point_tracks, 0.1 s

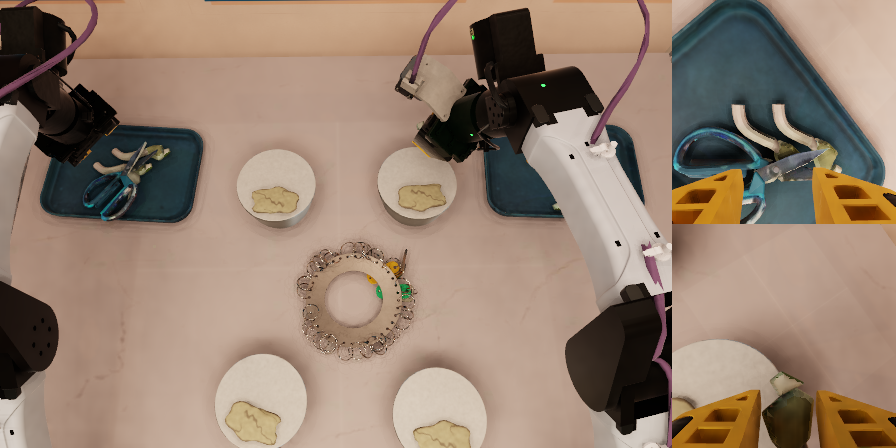R 132 -134 750, -38 -4 92, 56 -81 19, 25. L -353 -126 779, -9 6 99, 67 -73 10, 31. Camera 773, -1 -37 -93
0: (484.6, 116.2, 0.639)
1: (421.7, 140.9, 0.745)
2: (438.7, 116.0, 0.754)
10: (58.5, 115.7, 0.659)
11: (106.1, 124.5, 0.781)
12: (80.7, 149.6, 0.776)

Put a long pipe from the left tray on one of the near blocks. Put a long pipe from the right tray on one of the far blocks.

0: (470.1, 123.6, 0.649)
1: (409.3, 150.8, 0.752)
2: (417.7, 134.5, 0.760)
10: (58.5, 115.7, 0.659)
11: (106.2, 124.4, 0.781)
12: (80.6, 149.7, 0.776)
